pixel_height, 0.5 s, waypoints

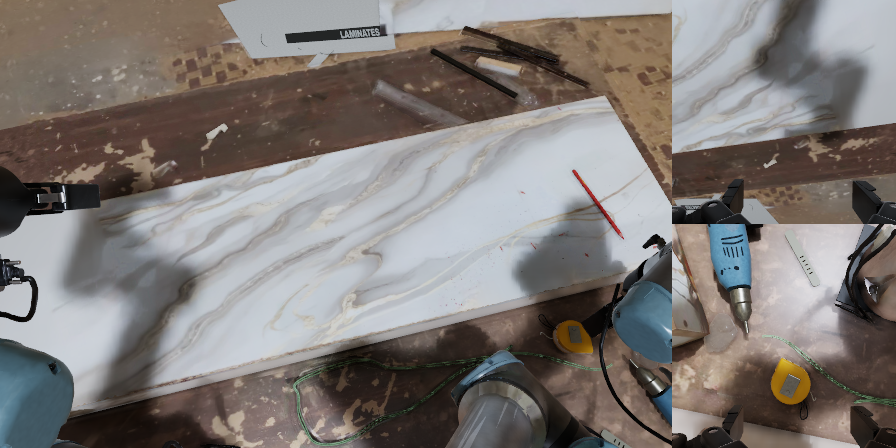R 434 772 183, 2 100 -6, -91 -1 -41, 87. L -355 511 277, -2 87 49, -100 0 -5, 88. Camera 934, -2 91 42, 100 2 0

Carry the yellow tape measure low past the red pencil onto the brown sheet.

done
